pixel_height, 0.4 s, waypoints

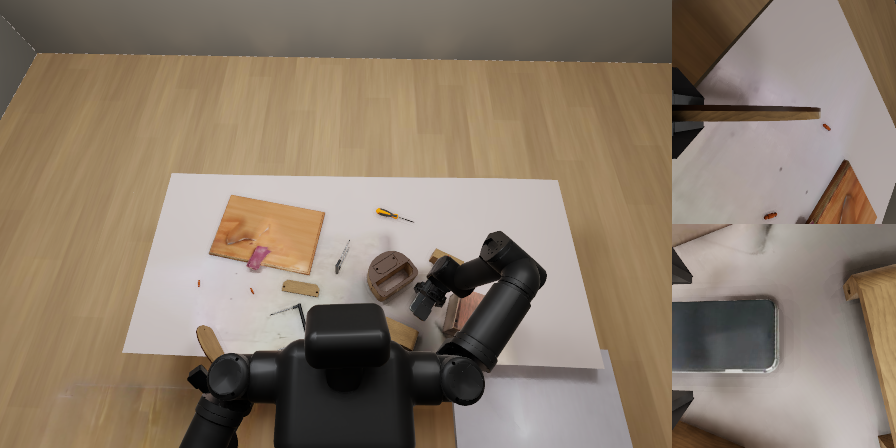R 328 1326 272, 0 100 0, -80 0 60, 77. L -422 1240 27, -37 69 62, 81 -7 58, 11. Camera 1375, -2 92 40, 100 2 0

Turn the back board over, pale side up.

R427297049500500500501 L225365119530475472489
